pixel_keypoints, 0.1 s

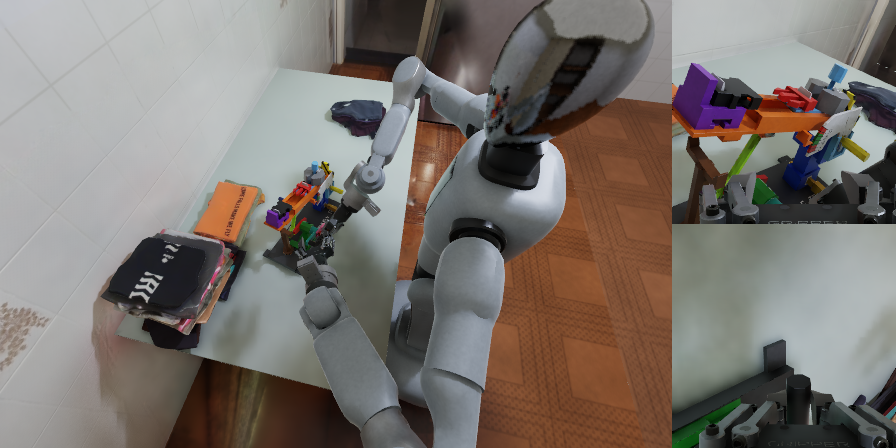R -62 73 1080, -59 74 32, -35 12 -93, 18. L -68 30 917, -15 -53 83, 91 -40 -9, 67. Camera 1041, 0 -57 -82

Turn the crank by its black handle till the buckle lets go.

R502496506482533497480535513 L481553500491505500463525500
